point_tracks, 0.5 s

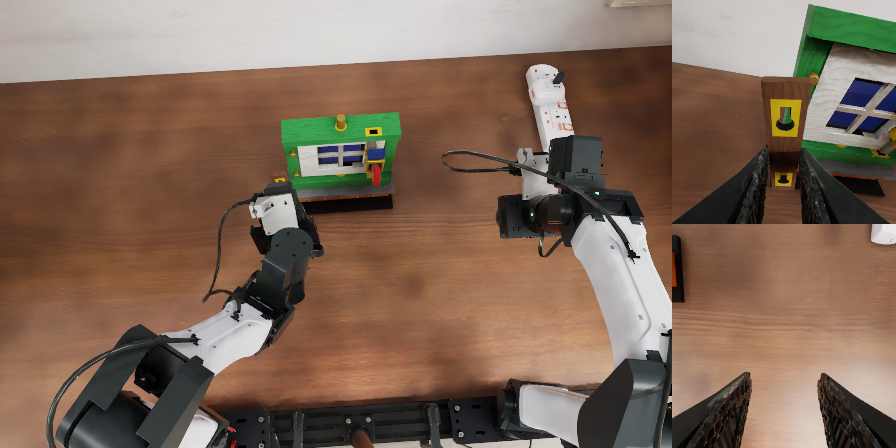R 307 -13 825, -3 1 100, 100 -7 3, 53. L -84 -45 834, -6 -78 62, 99 -15 -9, 24. Camera 909, -1 -36 -93
0: (549.8, 214.5, 0.705)
1: (495.6, 218.1, 0.824)
2: (538.0, 215.1, 0.826)
10: (286.4, 255.2, 0.759)
11: (299.3, 196.0, 0.832)
12: (274.4, 199.8, 0.836)

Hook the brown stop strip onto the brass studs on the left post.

0: (549.8, 214.5, 0.705)
1: (495.4, 218.1, 0.824)
2: (538.2, 215.1, 0.826)
10: (297.6, 249.9, 0.768)
11: (305.0, 188.6, 0.834)
12: (286.0, 189.9, 0.833)
